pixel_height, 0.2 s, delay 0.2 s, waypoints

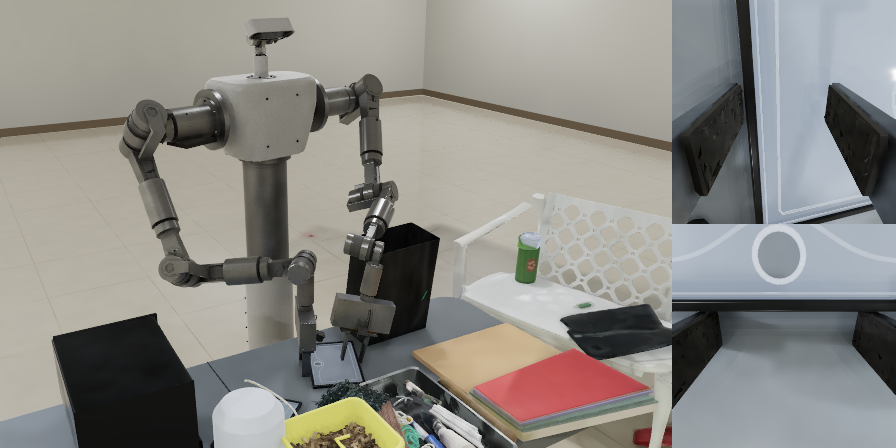R -87 1007 1621, -2 100 1, 13 1 -99, 77. L 45 997 1647, -22 97 -11, -96 -23 -13, 46. Camera 1020, 0 34 94, 100 0 0

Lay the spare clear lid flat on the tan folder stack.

R305356037500500498499 L351348048500500502498
